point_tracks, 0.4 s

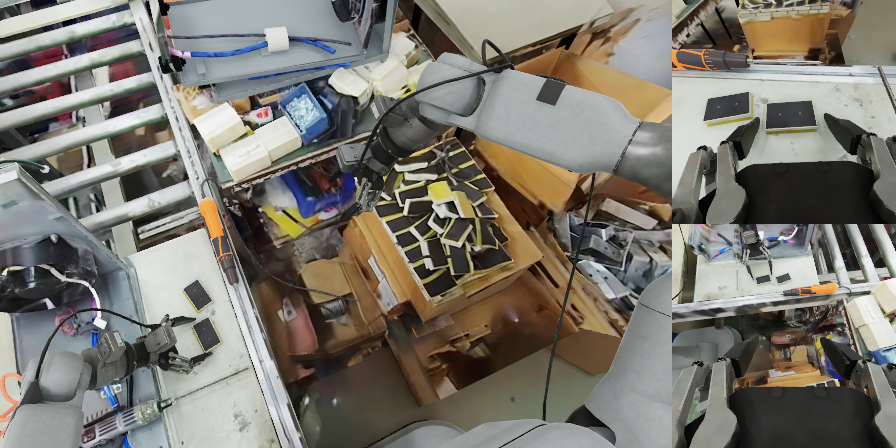R 1 -47 845, -55 50 67, -27 -86 43, 86. L -300 254 989, 60 -3 80, 53 76 -37, 85. Camera 1012, 0 -44 -90
0: (374.2, 162.5, 0.765)
1: (344.3, 223.3, 0.823)
2: (329.2, 177.3, 0.868)
10: (153.5, 350.4, 0.892)
11: (213.1, 356.8, 0.969)
12: (193.4, 316.7, 1.008)

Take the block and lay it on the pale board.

0: (374.3, 162.5, 0.765)
1: (344.5, 223.5, 0.823)
2: (329.3, 177.2, 0.868)
10: (136.4, 349.2, 0.846)
11: (200.4, 356.2, 0.923)
12: (180.2, 314.1, 0.962)
